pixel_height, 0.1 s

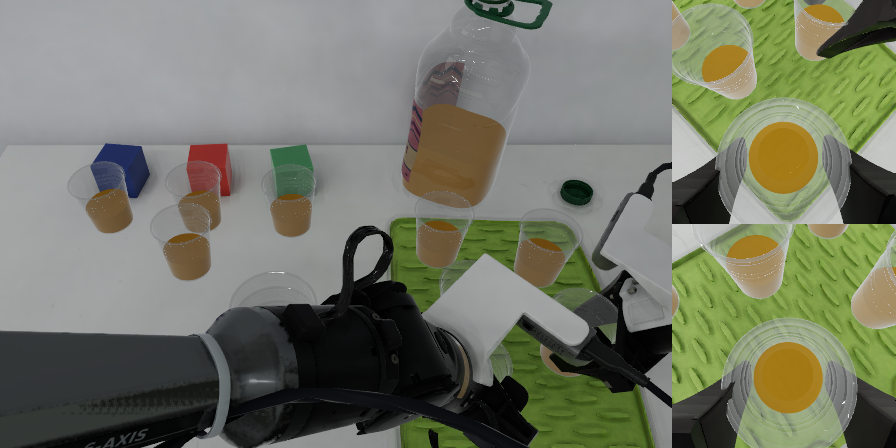R 238 465 306, -44 83 34, 60 -1 80, 57. L 112 443 246, 39 83 39, 70 1 -71, 57. Camera 511, 0 71 70, 100 0 0

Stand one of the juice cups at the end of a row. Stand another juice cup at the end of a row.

R580338046500500500498 L435319114500496498498
